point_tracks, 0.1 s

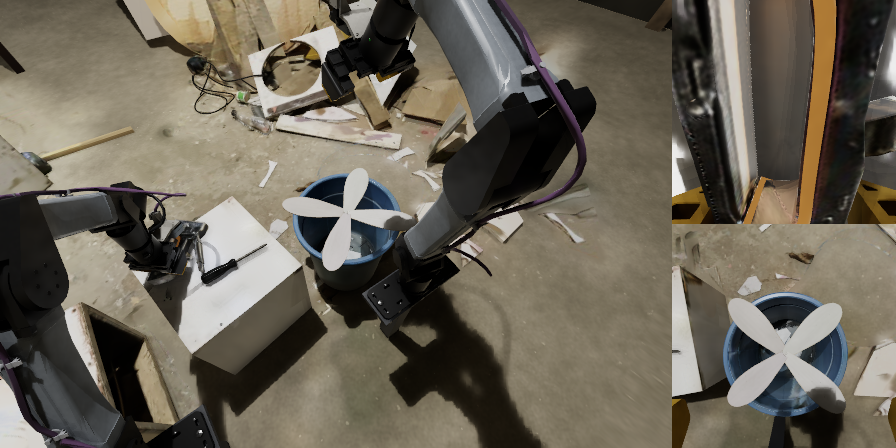R 41 -253 561, -26 17 95, 83 -46 31, 93. L -407 108 749, 1 56 83, 100 6 -6, 49. Camera 697, -1 -55 -84
0: (385.7, 33.2, 0.447)
1: (332.4, 94.1, 0.543)
2: (383.1, 73.7, 0.578)
10: (140.3, 243.5, 0.650)
11: (181.0, 269.8, 0.747)
12: (153.1, 267.7, 0.751)

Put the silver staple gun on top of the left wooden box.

10: (138.0, 242.2, 0.643)
11: (170.6, 268.1, 0.742)
12: (159.9, 267.3, 0.744)
